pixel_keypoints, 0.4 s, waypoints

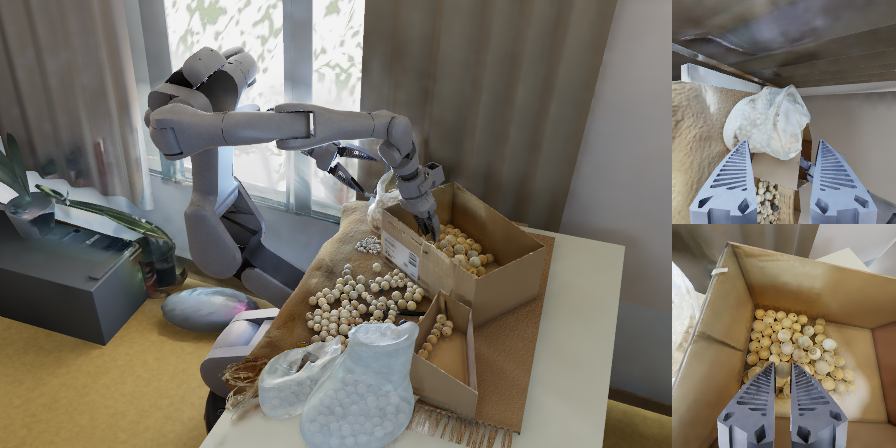R 270 30 1967, 34 68 66, 62 36 -69, 26. L 99 -147 2089, 88 48 -4, 34 -68 -65, 119. Camera 1232, 0 -83 -56

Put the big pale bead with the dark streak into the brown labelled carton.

R584474505590513503599520507
